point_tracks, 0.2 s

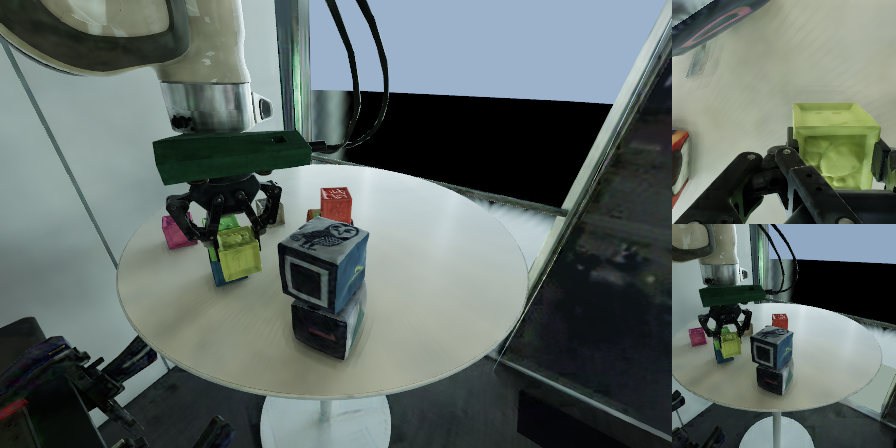R -145 36 383, -3 86 51, -87 22 -43, 50. Camera 324, 3 -87 -49
0: (222.6, 170.0, 0.322)
1: (261.6, 242.4, 0.398)
2: (212.6, 254.9, 0.368)

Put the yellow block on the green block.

0: (207.0, 107.0, 0.282)
1: (239.4, 203.6, 0.349)
2: (216.0, 208.0, 0.337)
